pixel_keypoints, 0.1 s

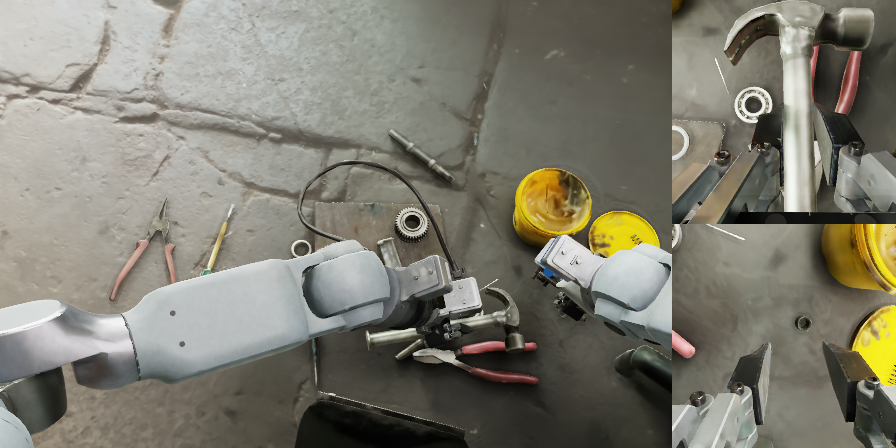R 339 90 1142, 4 6 100, 57 -82 2, 36. L 187 141 1112, 59 24 77, 17 90 -41, 18. Camera 1187, 0 -37 -93

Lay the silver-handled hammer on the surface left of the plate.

R741607495707632494728579496 L566618490615646493610627487
